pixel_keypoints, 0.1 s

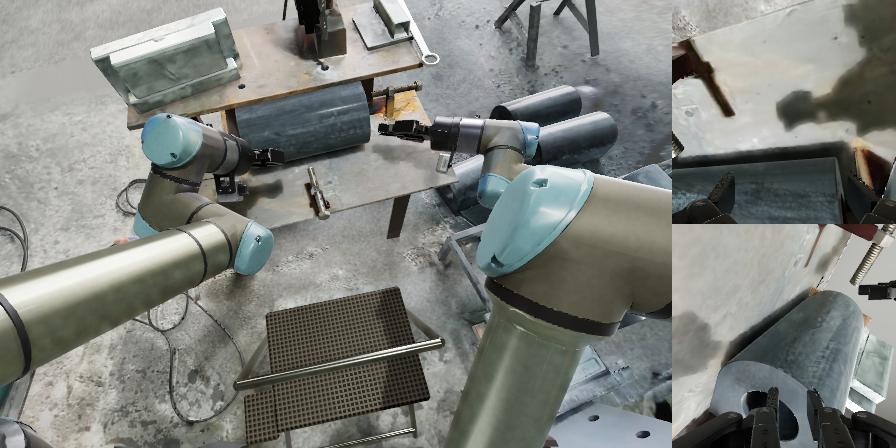R 118 -228 822, -92 -18 36, -37 4 -93, 25. L -172 -139 784, 21 -7 98, -98 5 21, 87. Camera 730, -5 -45 -89

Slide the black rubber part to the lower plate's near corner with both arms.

R596356495549355505542346485 L398402490402415492448408491
